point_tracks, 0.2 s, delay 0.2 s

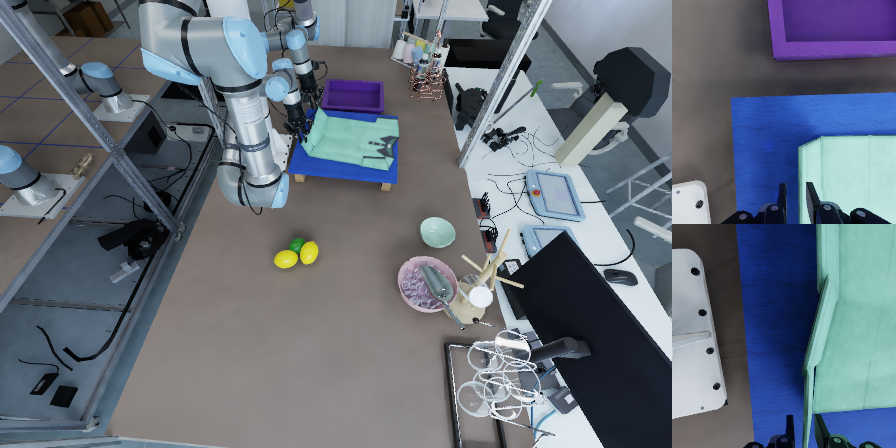R -148 -379 1290, 18 71 68, 96 1 -27, 23. L -106 -582 1416, 21 60 77, 96 1 -26, 21. Camera 1000, 1 -57 -82
0: (295.7, 113.8, 1.208)
1: (298.6, 140.1, 1.295)
2: (307.6, 139.4, 1.284)
10: (307.8, 82.1, 1.323)
11: (318.5, 105.6, 1.411)
12: (310.7, 106.4, 1.422)

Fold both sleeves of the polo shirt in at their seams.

0: (293.7, 108.5, 1.187)
1: (294.9, 135.6, 1.278)
2: (308.0, 134.6, 1.261)
10: (306.1, 76.9, 1.304)
11: (319.3, 100.7, 1.390)
12: (307.3, 102.0, 1.406)
